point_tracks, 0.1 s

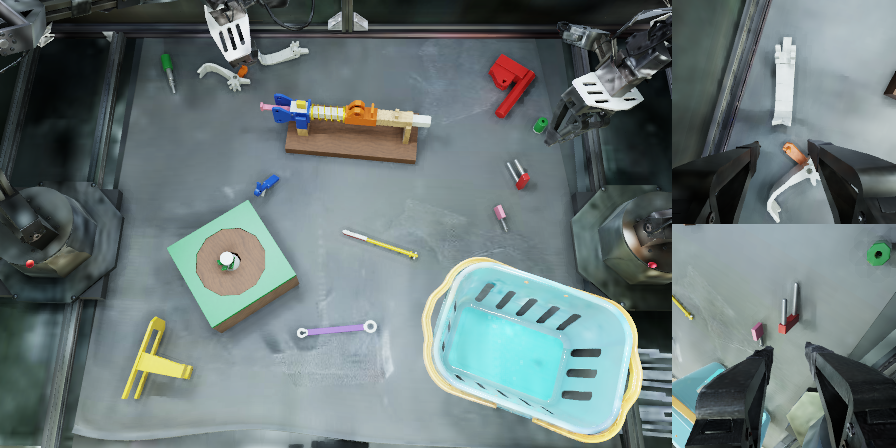R 343 -135 838, -44 46 77, 81 -15 56, 23. L -159 -311 961, 22 17 96, 31 92 -24, 42. Camera 862, -2 -32 -95
0: (621.9, 86.8, 0.746)
1: (548.2, 138.4, 0.826)
2: (564.3, 136.8, 0.850)
10: (217.8, 12.7, 0.845)
11: (251.6, 64.3, 0.953)
12: (242.2, 35.2, 0.968)

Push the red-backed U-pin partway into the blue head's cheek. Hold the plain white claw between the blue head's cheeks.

0: (616.0, 93.1, 0.756)
1: (544.1, 144.0, 0.836)
2: (560.7, 142.4, 0.861)
10: (218.1, 10.7, 0.843)
11: (252.6, 61.9, 0.951)
12: (243.0, 32.2, 0.965)
